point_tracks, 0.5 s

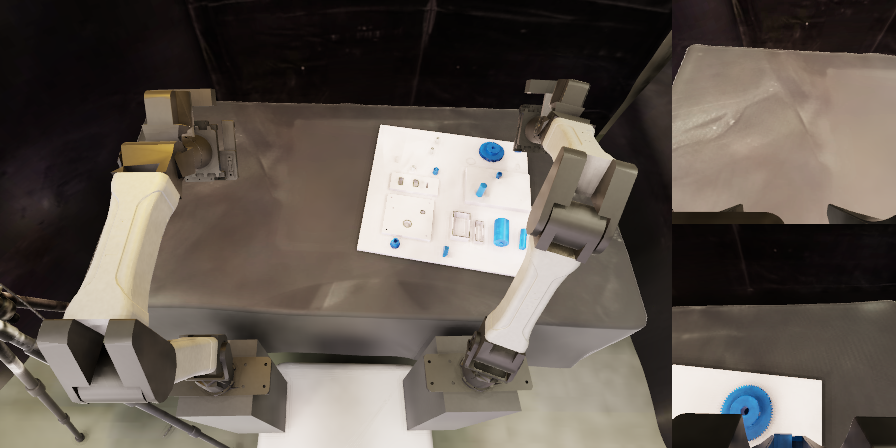R 442 -184 968, 9 -27 96, 99 8 -8, 22. L -232 -101 769, 0 -27 96, 100 -2 -1, 73. Camera 821, -1 -51 -86
0: (540.3, 151.6, 0.853)
1: (511.9, 146.3, 0.970)
2: (529.7, 147.4, 0.966)
10: (192.1, 181.7, 0.653)
11: (238.1, 170.3, 0.768)
12: (189.2, 171.4, 0.769)

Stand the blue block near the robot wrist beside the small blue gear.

0: (510.9, 146.5, 0.847)
1: (479.2, 144.3, 0.961)
2: (487.2, 142.9, 0.963)
10: (192.1, 181.6, 0.653)
11: (238.2, 170.3, 0.769)
12: (189.2, 171.4, 0.769)
